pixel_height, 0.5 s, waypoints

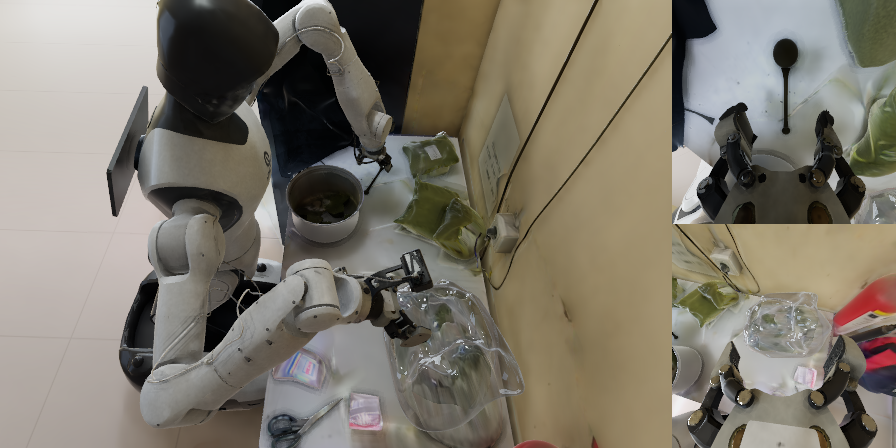R 161 782 368, 80 57 18, 22 1 -98, 120. L 141 1075 1039, 14 95 27, 88 0 -47, 87. Camera 1147, 0 81 59, 100 -1 0

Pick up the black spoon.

L375172036500500500447
